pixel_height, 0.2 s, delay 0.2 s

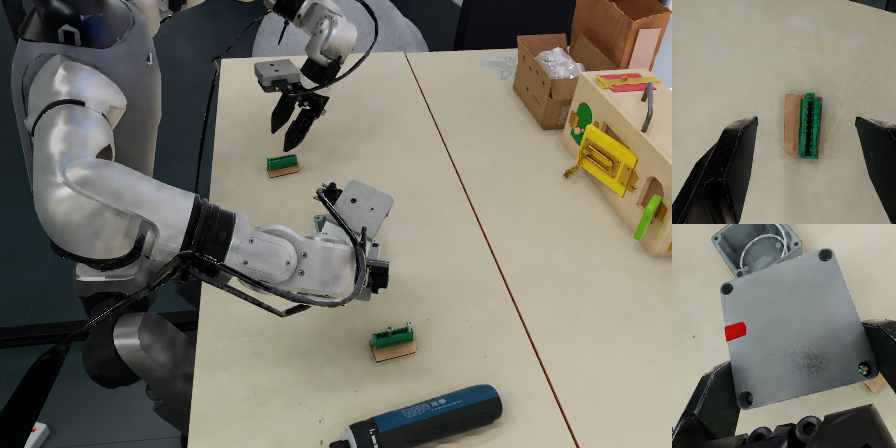R 8 487 488, 12 72 68, 98 1 -18, 75. L -82 513 821, -49 84 -21, -39 1 92, 55. Camera 580, 0 65 76, 100 -1 0

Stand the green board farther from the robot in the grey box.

R339278090499500501485 L279137062504515497501
